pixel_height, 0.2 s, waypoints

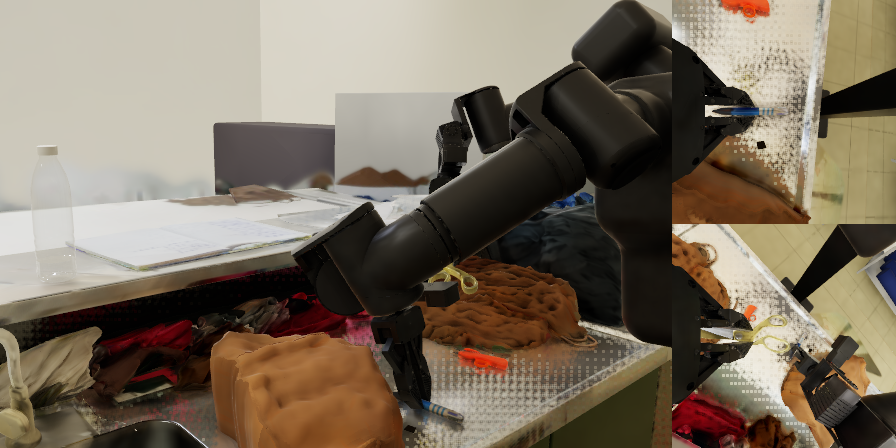R 222 302 1193, -4 94 -33, -99 -1 11, 21. L 147 503 1007, 27 96 -11, -64 10 -76, 16. Camera 520, 0 19 98, 100 -1 0

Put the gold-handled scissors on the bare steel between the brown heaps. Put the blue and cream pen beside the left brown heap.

R449269205502482499479 L419399018500500500484
